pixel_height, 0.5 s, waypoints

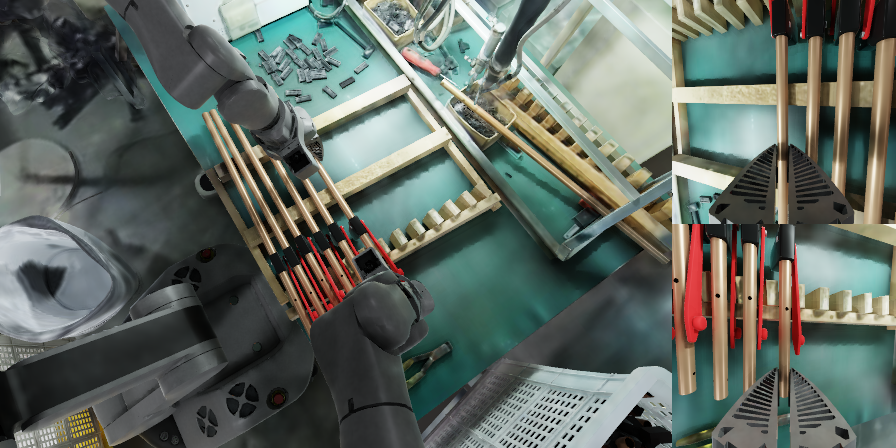R 131 787 85, 24 96 14, 83 -27 49, 15. L -50 788 388, 26 95 15, -82 30 -48, 15. Camera 850, 0 96 29, 100 0 0

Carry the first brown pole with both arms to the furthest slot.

R407301081500500500496 L314155081499500500496
